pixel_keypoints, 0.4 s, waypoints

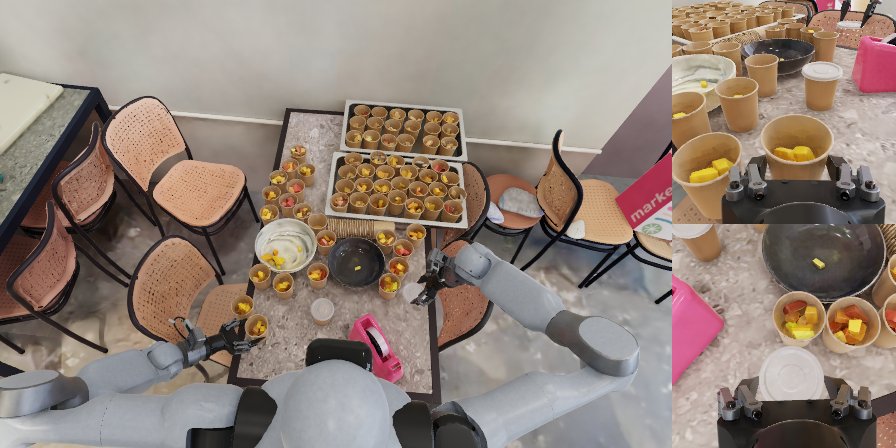R 253 220 1306, -36 40 84, 38 -76 52, 74. L -240 326 1266, 72 -10 69, 54 71 -46, 64. Camera 1298, 2 -56 -83

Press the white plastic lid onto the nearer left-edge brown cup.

R588583474563616478571582475 L412665513451663514440635510
